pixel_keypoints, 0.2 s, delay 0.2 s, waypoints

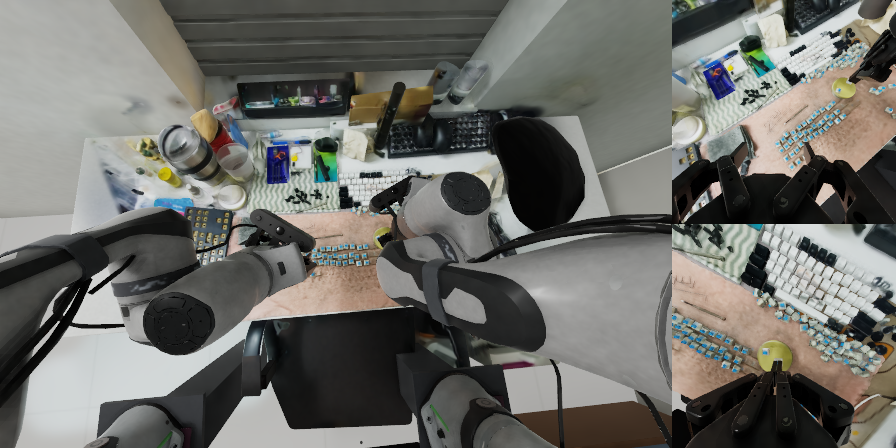R 157 32 675, -6 21 98, 86 -49 16, 3. L -104 55 591, 18 -14 97, 86 51 -8, 88. Camera 714, 4 -21 -98

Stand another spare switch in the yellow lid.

R567503540552518534555514532 L436555501477553500438515501
